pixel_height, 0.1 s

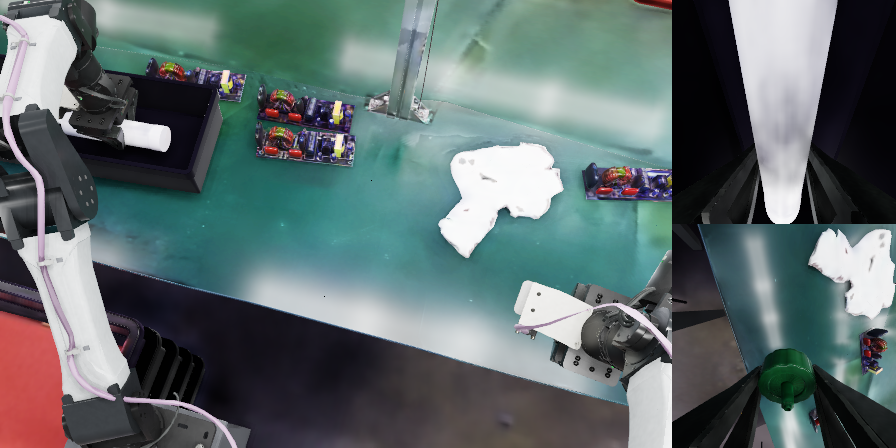R 304 673 135, 0 94 34, 35 -32 88, 47. L -362 750 476, 2 100 -4, 19 3 98, 41. Camera 799, 0 92 38, 100 0 0

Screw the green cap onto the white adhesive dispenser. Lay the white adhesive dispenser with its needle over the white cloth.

R535314156518481503455 L105103125515499499459
